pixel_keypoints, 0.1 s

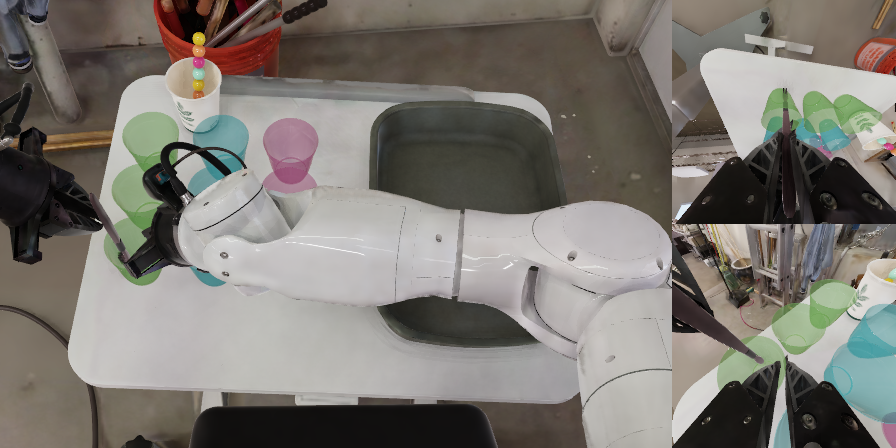R -222 7 898, -53 -1 85, 70 -57 43, 3. L -269 -6 823, 50 30 81, -14 -90 42, 12. Camera 858, 3 -50 -87

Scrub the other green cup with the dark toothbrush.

R356510500315514501328502499 L176444507271477500272500507
